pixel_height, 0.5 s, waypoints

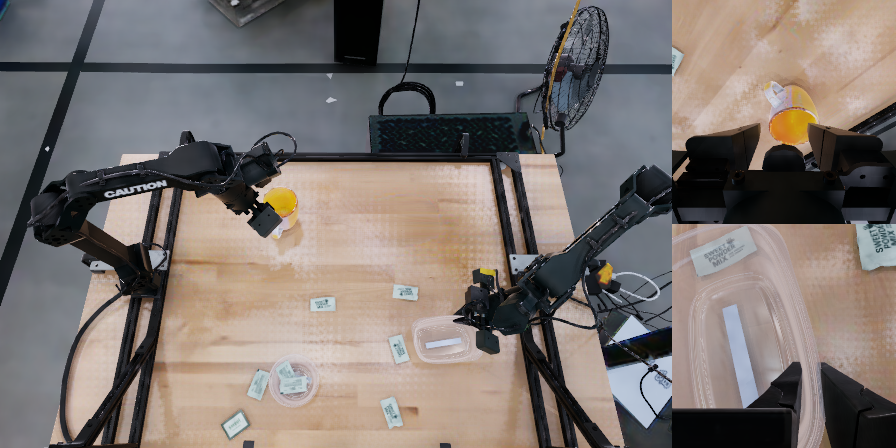R 279 995 225, -62 78 -4, 13 16 98, 8. L -174 857 430, 19 97 18, -69 0 72, 49. Camera 1039, 0 91 42, 100 0 0

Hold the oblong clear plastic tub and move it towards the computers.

R461315066500483500492 L256210182499501501501
